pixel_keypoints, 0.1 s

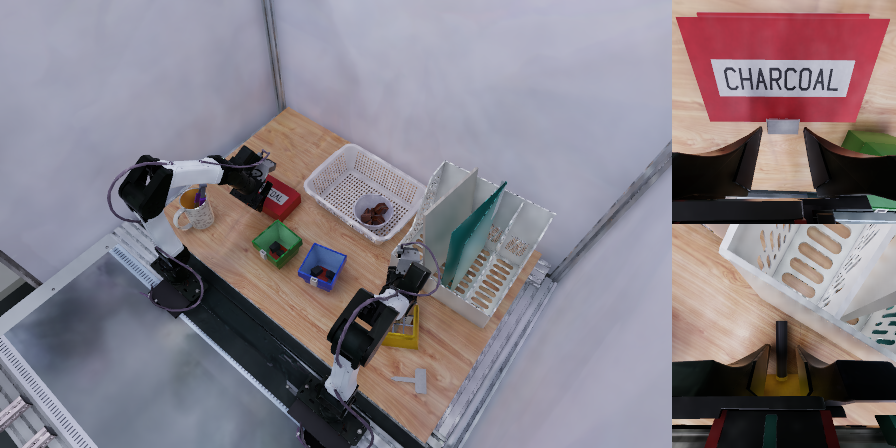R 192 197 1326, 9 -18 98, 99 10 -7, 39. L -275 -70 1460, 25 21 95, 81 49 -32, 60. Camera 1235, 0 -55 -84

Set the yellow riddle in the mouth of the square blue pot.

R565619500554596500570600500 L402454500426476501410461499
